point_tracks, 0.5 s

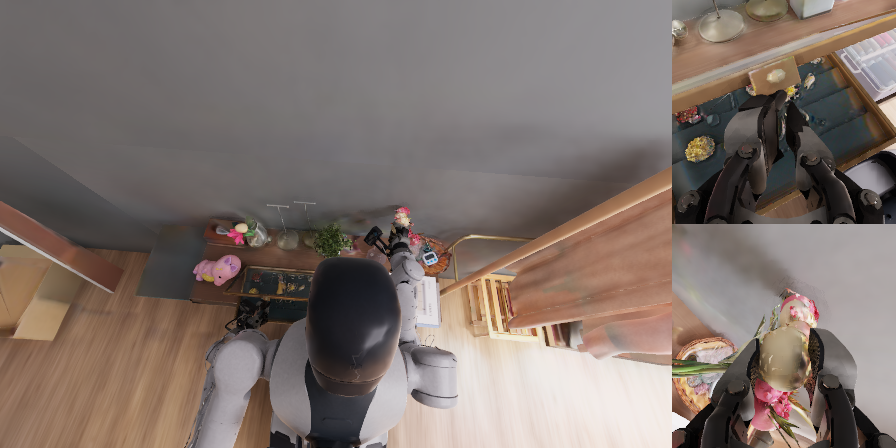R 230 15 1019, 5 -61 79, 43 -70 -57, 34. L -283 331 1105, 46 -56 69, 87 45 -22, 0. Camera 1316, 1 -45 -89
0: (400.7, 249.4, 0.924)
1: (392.2, 232.7, 1.035)
2: (400.2, 222.9, 1.004)
10: (247.9, 327.8, 1.022)
11: (269.9, 305.1, 1.103)
12: (265.9, 302.6, 1.107)

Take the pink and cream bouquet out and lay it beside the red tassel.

0: (412.0, 251.9, 0.922)
1: (402.3, 233.4, 1.026)
2: (405.5, 229.7, 1.016)
10: (247.5, 326.1, 1.021)
11: (269.8, 303.6, 1.100)
12: (265.9, 301.0, 1.105)
